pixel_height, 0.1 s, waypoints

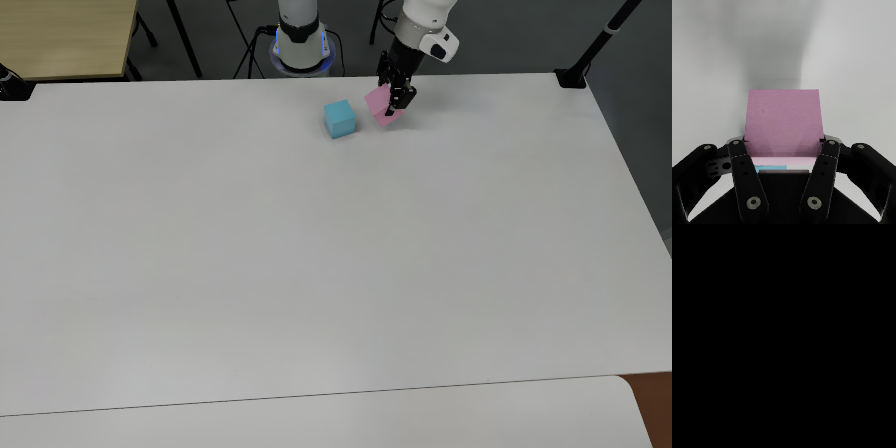R 136 673 637, -21 97 -11, 30 -4 -95, 58. Camera 753, 3 91 42, 100 -3 0

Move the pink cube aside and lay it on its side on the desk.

R392128061486495549460
